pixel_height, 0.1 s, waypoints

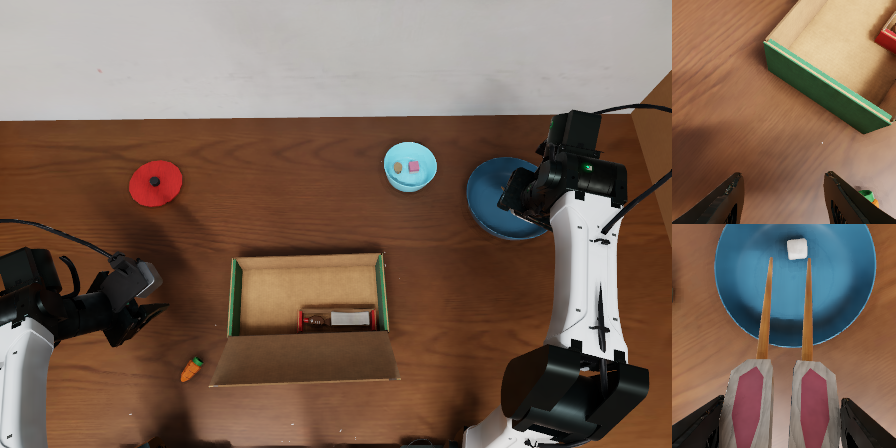R 335 683 342, 16 93 33, 88 2 -47, 54. L -298 735 188, 51 77 39, 61 -1 -79, 39. Camera 896, 1 91 41, 100 -1 0

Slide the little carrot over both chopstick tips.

R527207210499502500499 L156299161500500500501
